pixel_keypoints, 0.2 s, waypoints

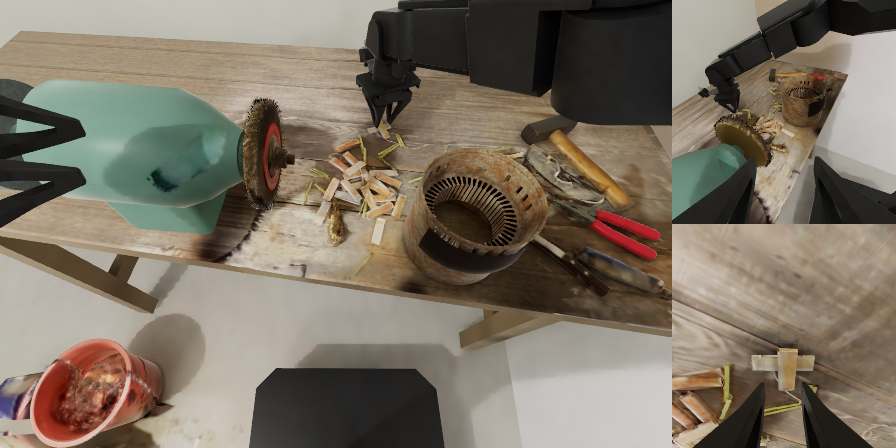R 97 -214 615, 2 55 84, 93 -31 18, 27. L -192 -50 209, 89 -17 43, 37 83 -43, 45. Base. Camera 458, -1 -50 -87

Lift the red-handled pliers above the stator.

R576245456551340466575330470 L070414500226442505229349496 B500500502
